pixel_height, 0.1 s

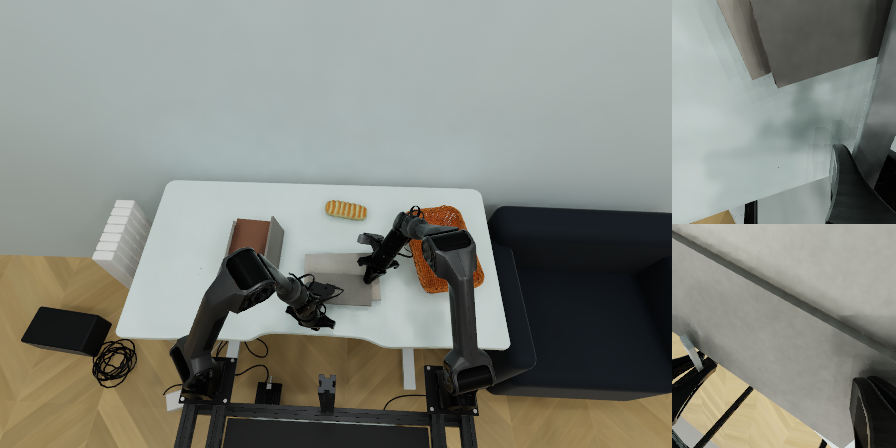R 112 1078 462, -42 82 -39, 84 52 18, 0. L -49 1109 333, 13 99 4, 93 -11 -34, 14. Camera 1138, 1 85 52, 100 -1 0

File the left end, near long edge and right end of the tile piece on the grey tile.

R368279056502501499500 L334325030499499501493
